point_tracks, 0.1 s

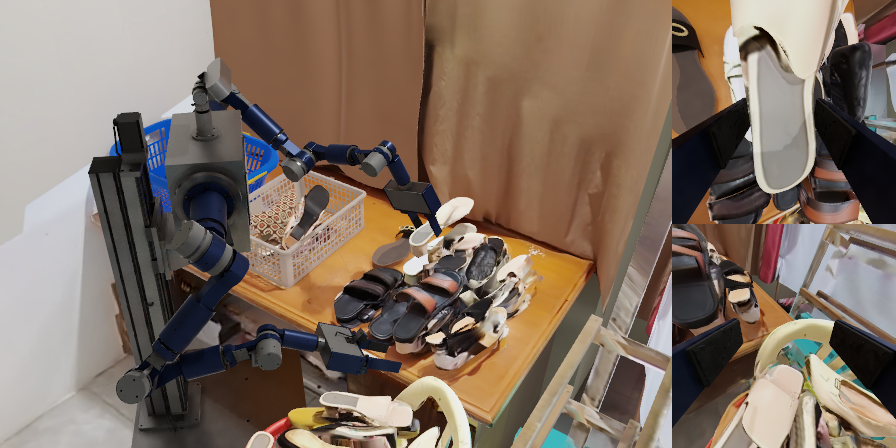R 127 319 1569, 93 23 30, 22 30 -93, 86. L 275 17 1940, 45 72 53, 66 13 -74, 59. Camera 1312, 0 -83 -56
0: (342.6, 348.4, 1.534)
1: (382.5, 346.4, 1.619)
2: (395.7, 368.1, 1.520)
10: (413.2, 199.6, 1.877)
11: (439.2, 231.4, 1.911)
12: (418.8, 227.8, 1.970)

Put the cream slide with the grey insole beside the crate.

0: (342.6, 348.5, 1.534)
1: (382.5, 346.4, 1.619)
2: (395.7, 368.1, 1.520)
10: (406.0, 192.0, 1.912)
11: (422.2, 224.2, 1.966)
12: (411.9, 222.2, 1.991)
